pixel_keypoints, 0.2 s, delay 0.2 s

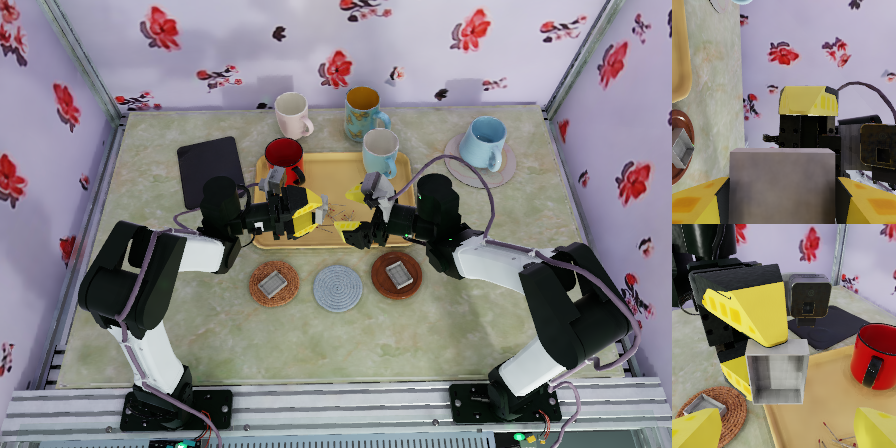R 19 -25 907, -93 -17 33, 32 -82 47, 65. L -39 -26 920, 98 -13 12, 4 -52 -85, 50. Camera 955, 0 -51 -86

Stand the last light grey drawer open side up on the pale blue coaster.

R572497500503510498517453501 L418495499480465503480492498
